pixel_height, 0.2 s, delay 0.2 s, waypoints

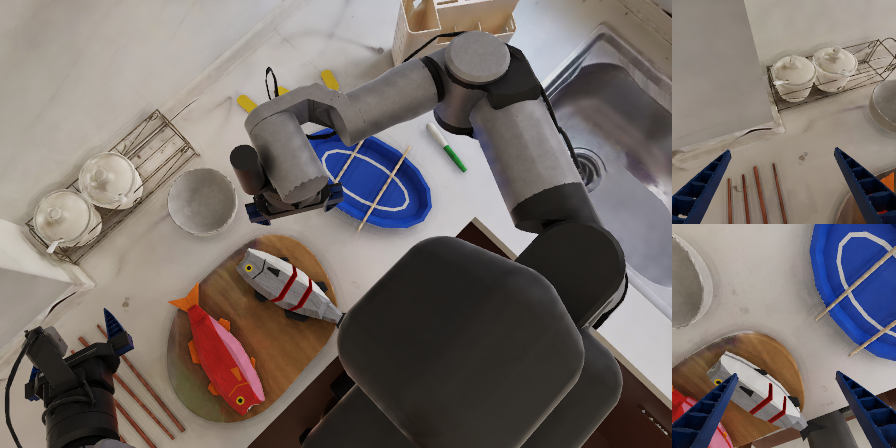R -68 927 211, -3 100 -7, 97 4 24, 98. L -419 886 9, -42 57 70, 87 4 49, 101. Camera 1240, 0 98 21, 100 0 0

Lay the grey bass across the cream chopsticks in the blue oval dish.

R278272300507423501501
